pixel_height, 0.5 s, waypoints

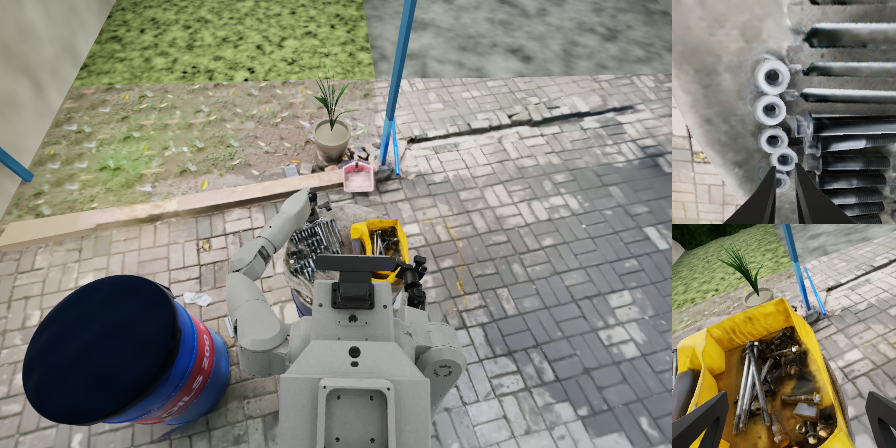R 305 1306 586, 3 36 93, 95 28 -14, 89. L -116 1433 850, 0 100 0, 34 0 -94, 12. Camera 1460, 0 86 50, 100 -1 0

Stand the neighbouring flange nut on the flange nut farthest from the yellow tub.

L311223011500500499515
